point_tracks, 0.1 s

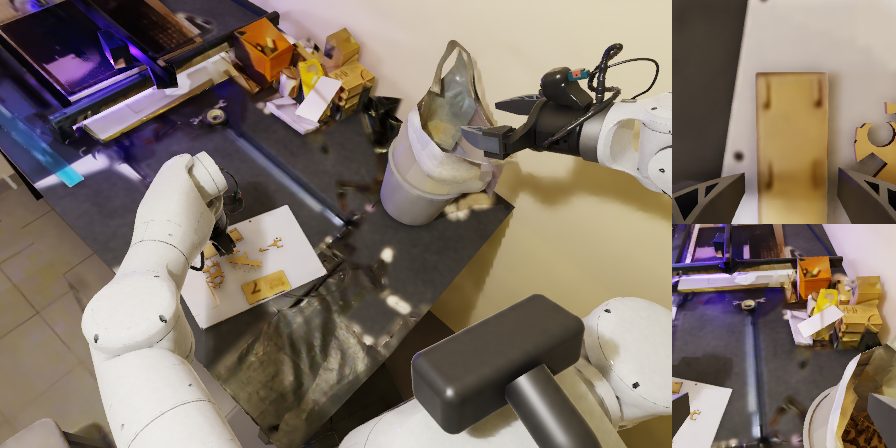R 229 -156 692, -63 -28 72, 73 -52 44, 89. L -262 40 1004, -6 42 91, 62 73 -29, 57. Camera 940, 17 -49 -86
0: (563.9, 132.6, 0.605)
1: (464.1, 137.2, 0.667)
2: (505.9, 107.6, 0.716)
10: (207.5, 219.1, 0.895)
11: (227.7, 255.0, 0.992)
12: (209.0, 229.5, 1.015)

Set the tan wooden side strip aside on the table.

10: (207.9, 220.8, 0.900)
11: (227.7, 256.2, 0.998)
12: (209.3, 231.0, 1.020)
